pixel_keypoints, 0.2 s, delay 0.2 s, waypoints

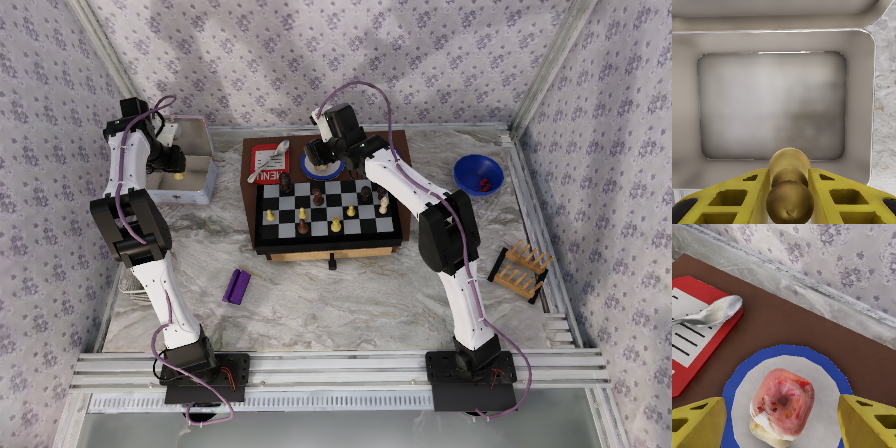R -36 -206 1030, -42 -25 87, 84 -48 27, 55. L -432 -153 1062, 2 15 99, 100 3 -3, 17. Camera 974, -1 -50 -86

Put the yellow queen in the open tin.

R501382527473400532499380533 L329402553352429545344428545
